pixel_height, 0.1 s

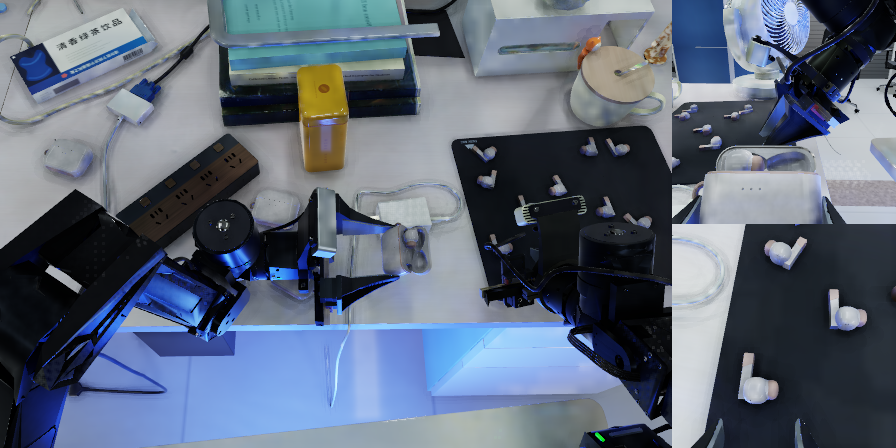R 250 648 270, -16 73 66, 97 0 23, 35. L 76 602 255, 100 -4 2, 2 -1 -100, 59. Camera 688, 2 90 44, 100 -3 0

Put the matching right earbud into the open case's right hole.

R522255044502500500501 L387253087500500500460
